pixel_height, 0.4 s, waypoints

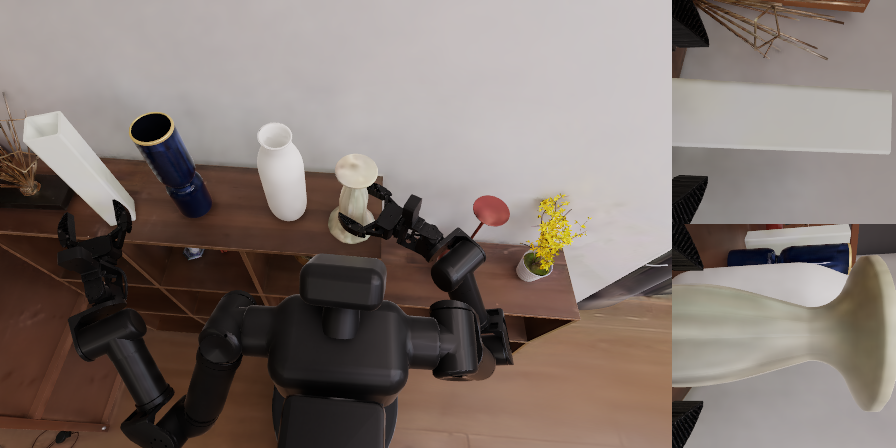R 37 849 562, -84 1 54, 54 1 84, 105. L -604 801 510, -33 -17 93, 94 -4 33, 105. Camera 1358, 1 87 49, 100 -1 0

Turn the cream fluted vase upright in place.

R345198508500500500439 L092204558
